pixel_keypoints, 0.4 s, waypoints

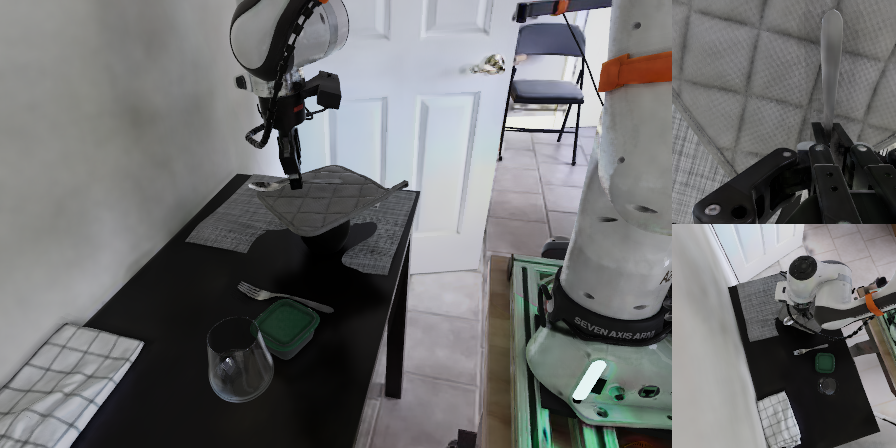R -74 -80 846, 11 84 53, 3 53 -85, 6. Camera 551, -4 -84 -54

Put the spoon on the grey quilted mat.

R473338514484426511482434518
